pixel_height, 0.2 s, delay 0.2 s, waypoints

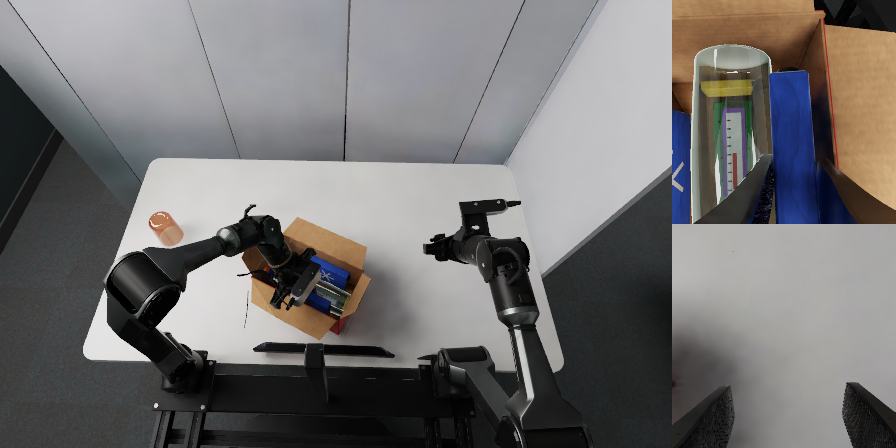R 256 715 381, -2 83 55, 100 -1 5, 60. L -66 855 315, 39 87 -30, -44 -11 -89, 21. Camera 978, 0 86 51, 100 0 0

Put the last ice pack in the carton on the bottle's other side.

R453243263500500500501 L307297104501499500489
